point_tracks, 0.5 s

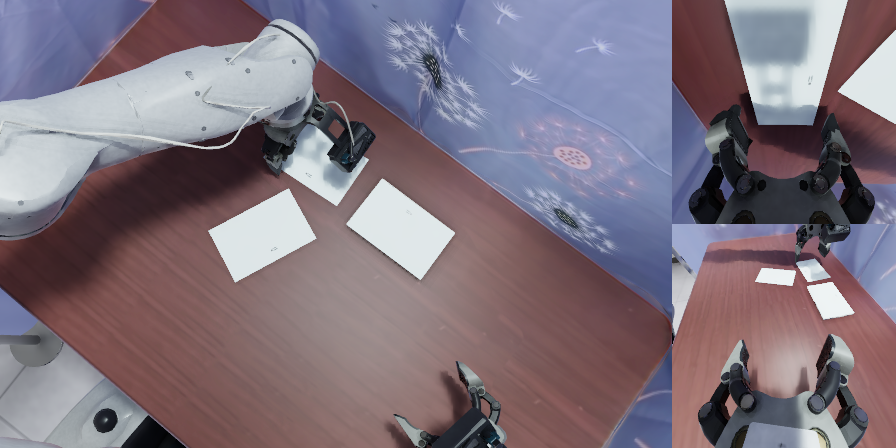R 120 219 826, -60 -65 47, 77 -62 14, 100. L -63 -129 977, 5 21 98, -55 82 -15, 99. Camera 956, 1 -19 -98
0: (491.3, 463.8, 0.769)
1: (392.0, 418.9, 0.818)
2: (460.1, 359.6, 0.834)
10: (285.9, 111.9, 0.860)
11: (274.2, 172.5, 0.968)
12: (316.9, 111.6, 0.986)

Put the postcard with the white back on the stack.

0: (491.4, 463.7, 0.769)
1: (392.0, 418.8, 0.818)
2: (460.1, 359.5, 0.834)
10: (287.8, 115.5, 0.869)
11: (275.5, 175.2, 0.977)
12: (318.0, 114.8, 0.996)
